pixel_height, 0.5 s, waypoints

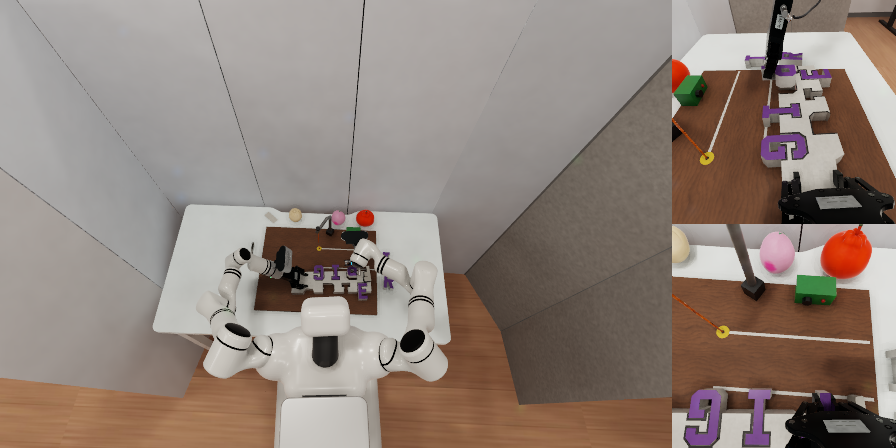R 94 1379 555, -1 96 27, 100 0 3, 12. L -113 1395 490, 66 75 2, 2 1 -100, 44. Camera 1452, 1 88 48, 100 -1 0

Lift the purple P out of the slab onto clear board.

R360266075500484500488 L304281051499500502499
